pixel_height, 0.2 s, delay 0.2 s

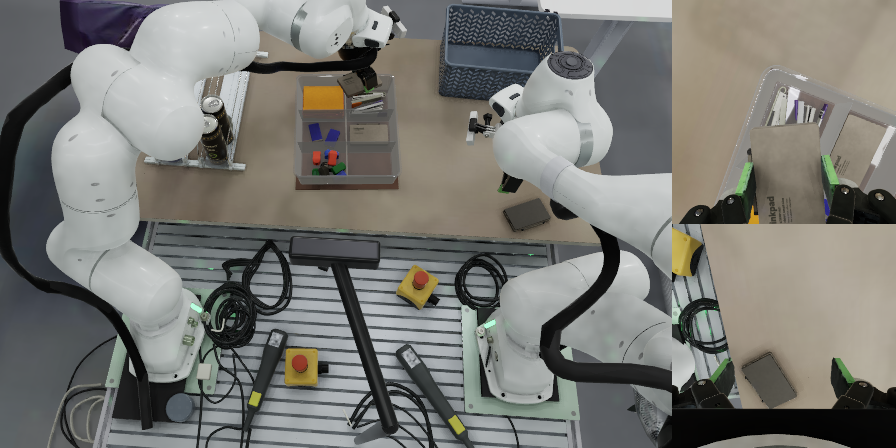R 370 951 552, 0 100 0, 17 0 99, 84. L 71 977 827, 19 98 8, 45 -2 -89, 59. Camera 1082, 1 91 41, 100 -1 0

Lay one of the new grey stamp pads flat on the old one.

R503173131500500500499 L372120070503549493489
